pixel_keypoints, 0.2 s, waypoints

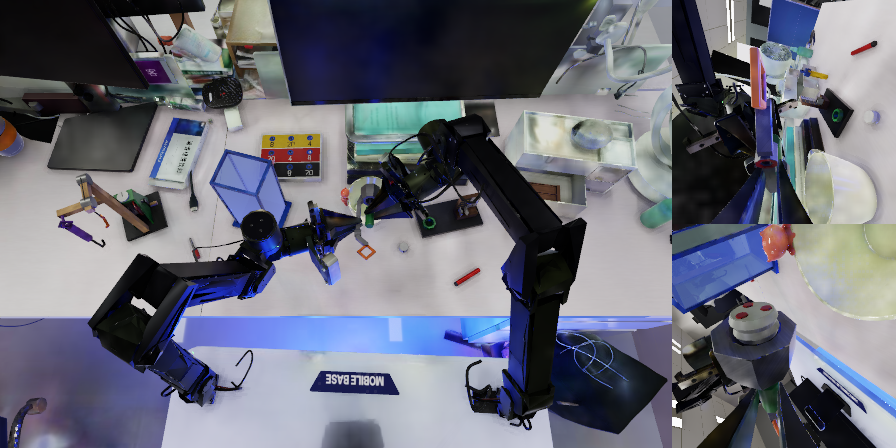R 72 -21 773, -79 51 33, 59 51 62, 16. L 38 -2 767, 96 -25 9, 8 59 80, 9. Camera 866, -4 -38 -92

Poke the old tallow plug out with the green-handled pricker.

R591433501535478509541486496 L460522500520504494520494504
